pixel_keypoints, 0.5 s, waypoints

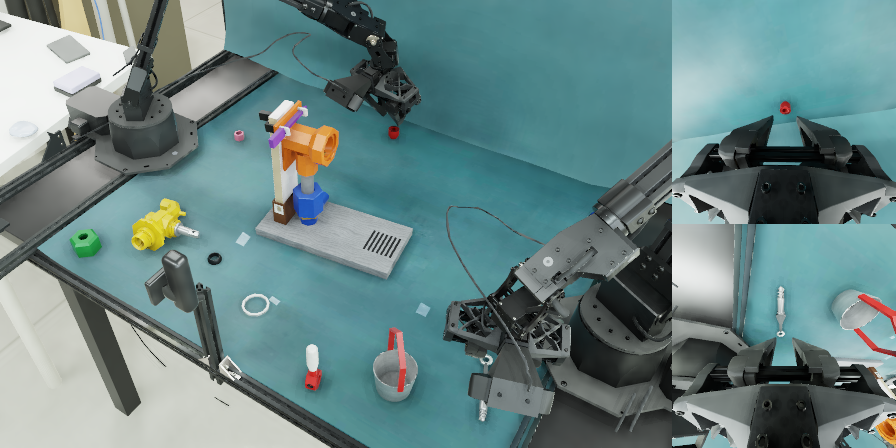R 211 182 870, -5 57 82, -98 -20 8, 27. L 111 -224 1303, 20 58 79, -67 -51 54, 40. Camera 796, 0 -73 -69

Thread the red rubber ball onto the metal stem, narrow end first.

R679642512672705509642695511 L545270500543327501565347499
